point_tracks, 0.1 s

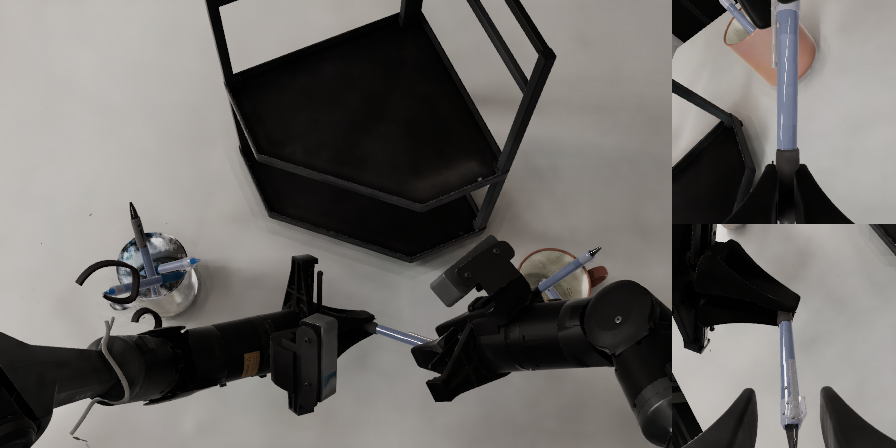R 98 118 847, -61 17 78, 65 -45 61, 35. L 25 106 909, 84 -11 54, -4 97 25, 11. Camera 980, 0 -38 -92
0: (532.6, 335.8, 0.754)
1: (419.7, 360.2, 0.830)
2: (452.5, 329.7, 0.864)
10: (258.7, 345.8, 0.845)
11: (359.1, 338.9, 0.913)
12: (360.4, 311.2, 0.906)

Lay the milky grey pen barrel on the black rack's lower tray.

0: (524.6, 338.4, 0.765)
1: (413.2, 362.1, 0.840)
2: (446.6, 331.7, 0.875)
10: (259.0, 345.3, 0.846)
11: (358.2, 333.5, 0.915)
12: (359.4, 315.8, 0.910)
